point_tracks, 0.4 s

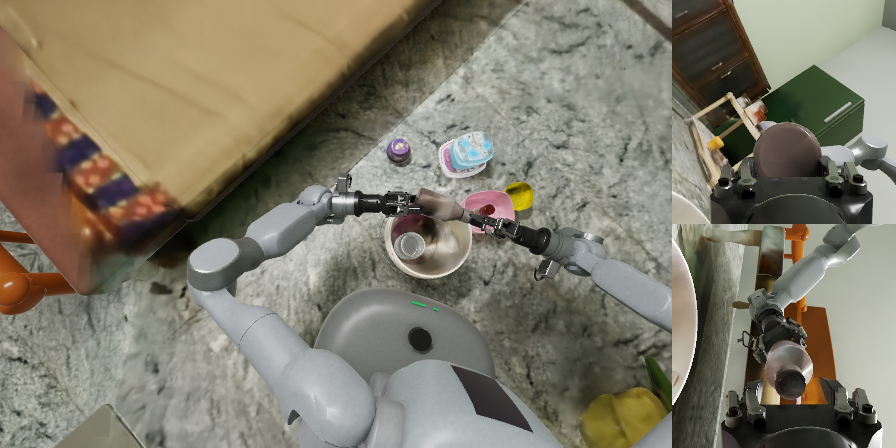R 336 -17 881, -94 -33 4, -3 -5 -100, 63. L 237 -51 889, 98 2 -20, -19 43 -88, 57. Camera 1305, -1 -12 -99
0: (515.2, 233.2, 0.876)
1: (463.7, 218.4, 0.923)
2: (475.4, 216.1, 0.840)
10: (381.7, 203.6, 0.913)
11: (429.9, 210.1, 0.855)
12: (428.5, 198.6, 0.923)

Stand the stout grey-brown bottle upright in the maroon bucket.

0: (512.1, 232.5, 0.877)
1: (463.4, 217.2, 0.904)
2: (469.2, 216.1, 0.862)
10: (381.7, 203.6, 0.912)
11: (429.6, 206.9, 0.872)
12: (428.9, 201.4, 0.905)
